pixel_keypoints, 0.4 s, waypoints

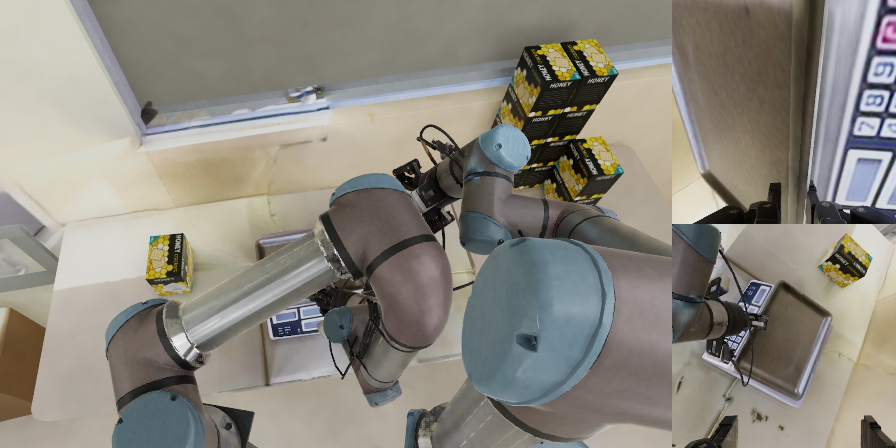R 145 -35 969, -38 27 89, -53 -85 3, 88. L -61 199 1282, -64 -7 76, 14 97 21, 20. Camera 1322, 0 -52 -85

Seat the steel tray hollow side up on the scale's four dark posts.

R600447500580505500555445500 L512617472486615479483590477
